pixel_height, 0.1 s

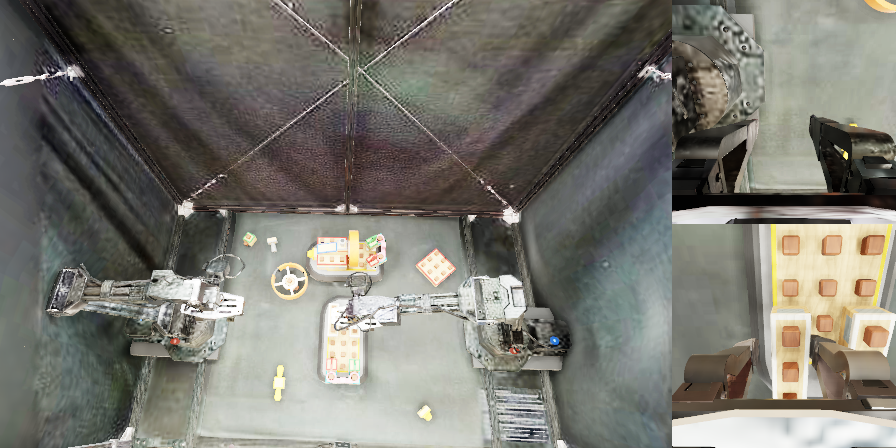R 58 1144 225, 1 100 0, -100 1 4, 45. L -308 1029 226, 0 100 -1, 100 0 -3, 44. Camera 1228, 0 90 44, 100 0 0

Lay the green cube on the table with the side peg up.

R356325087500500502501 L223317200500500500501
